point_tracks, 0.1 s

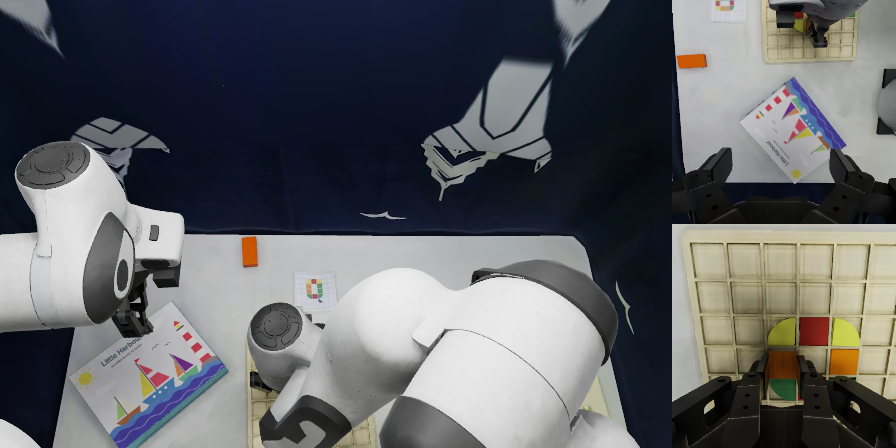R -79 292 1064, 0 49 87, 100 -7 4, 24. L -268 107 857, 1 50 86, 5 86 -50, 85. Camera 1103, 0 -48 -88
0: (287.0, 369.3, 0.960)
1: (279.3, 388.7, 1.064)
2: (303.9, 386.8, 1.065)
10: (122.2, 260.7, 0.754)
11: (144.6, 333.4, 0.831)
12: (152.8, 265.7, 0.884)

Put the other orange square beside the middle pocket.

0: (286.5, 369.1, 0.961)
1: (282.0, 387.8, 1.065)
2: (299.8, 386.5, 1.067)
